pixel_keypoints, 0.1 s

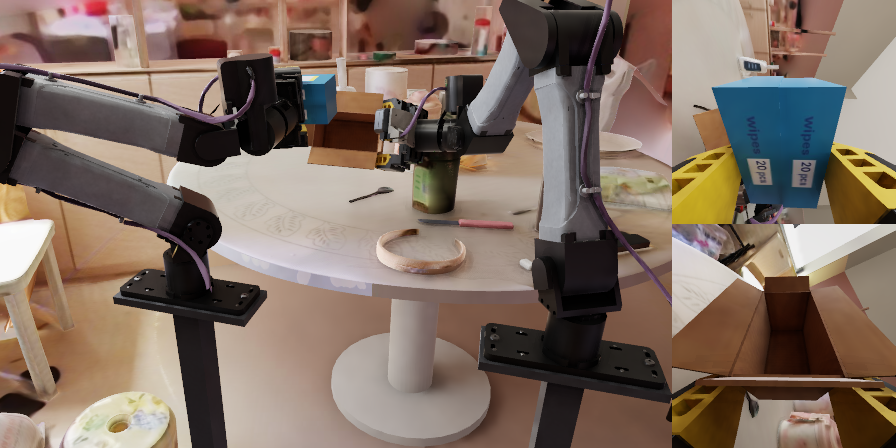R 76 -166 1011, -85 -8 53, 9 -100 0, 72. L -68 -198 880, 21 -43 88, -8 -90 -42, 66. Camera 430, 0 -91 -41

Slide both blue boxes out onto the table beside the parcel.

R599387492536419482539381499 L424329501450287513452329492
